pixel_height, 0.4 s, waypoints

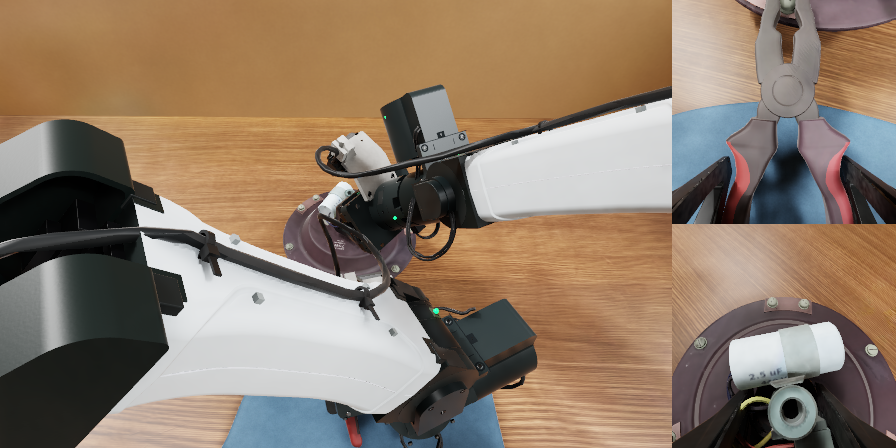R 14 444 414, -50 72 49, 69 -2 73, 39. L 27 495 238, -16 81 56, 97 3 24, 69. Camera 531, -1 74 67, 100 1 0

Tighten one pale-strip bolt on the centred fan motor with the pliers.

R350217087500500500492 L324349056492555499493
